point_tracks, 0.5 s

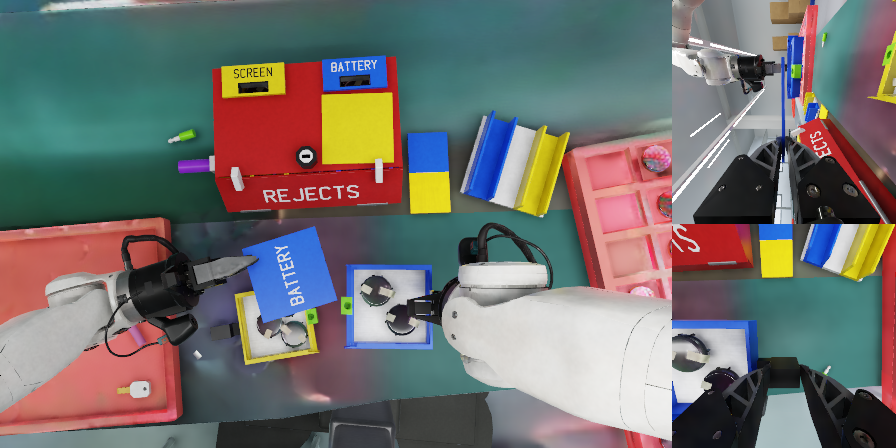R 163 115 707, 5 9 99, 100 0 -5, 32. L -122 48 717, 96 -29 -2, 5 9 99, 3. Camera 868, -5 -9 -99
0: (474.1, 315.3, 0.588)
1: (436.4, 307.9, 0.708)
2: (474.8, 308.2, 0.706)
10: (166.2, 283.5, 0.720)
11: (250.1, 258.6, 0.729)
12: (246.5, 258.2, 0.706)

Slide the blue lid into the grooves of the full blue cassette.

0: (474.2, 315.5, 0.588)
1: (441.9, 308.1, 0.708)
2: (469.4, 308.2, 0.706)
10: (170.6, 279.8, 0.722)
11: (256.8, 268.8, 0.728)
12: (253.9, 268.8, 0.708)
